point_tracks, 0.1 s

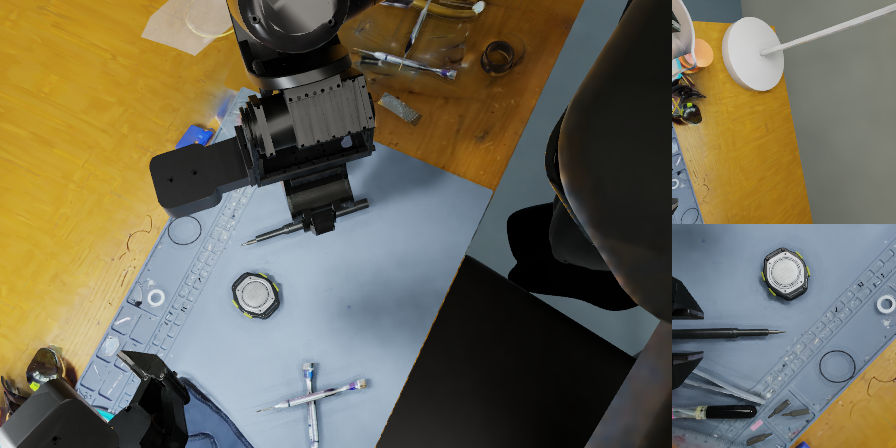R -24 -19 956, -1 30 95, -29 -91 29, 24. L -198 137 727, -60 -33 73, 67 -70 24, 107. Camera 962, 0 -30 -95
0: (308.9, 158.3, 0.841)
1: (318.1, 224.7, 0.949)
2: (304.9, 183.0, 0.962)
10: (139.0, 498.1, 0.639)
11: (127.1, 347.7, 0.742)
12: (-2.0, 477.8, 0.712)

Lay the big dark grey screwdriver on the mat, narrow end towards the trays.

0: (307.2, 161.1, 0.840)
1: (317.7, 226.6, 0.949)
2: (303.4, 185.5, 0.961)
